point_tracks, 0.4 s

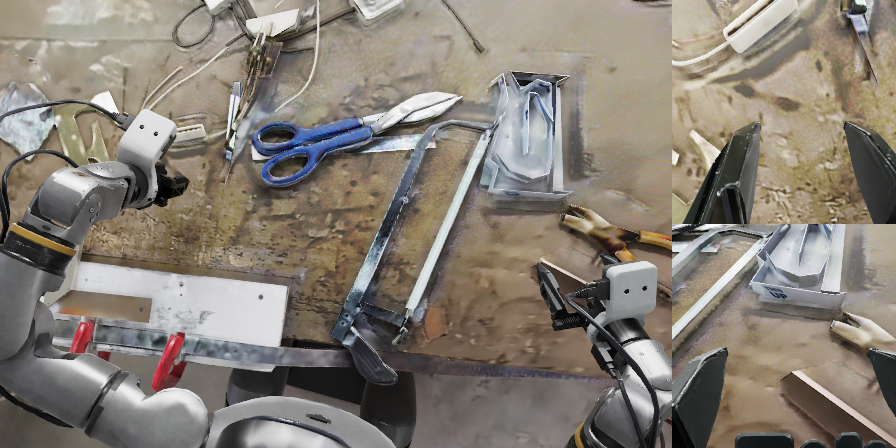R 304 54 692, -15 -65 74, 99 -14 7, 82. L -237 -69 769, 16 -19 97, 91 42 -7, 46. Camera 802, 0 -18 -98
0: (625.6, 343.4, 0.603)
1: (536.0, 272.4, 0.688)
2: (612.3, 260.7, 0.695)
10: (122.6, 185.7, 0.652)
11: (189.3, 185.2, 0.766)
12: (147.8, 165.8, 0.771)

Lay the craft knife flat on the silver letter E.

10: (169.2, 158.7, 0.661)
11: (225.0, 150.0, 0.774)
12: (181.1, 139.6, 0.777)
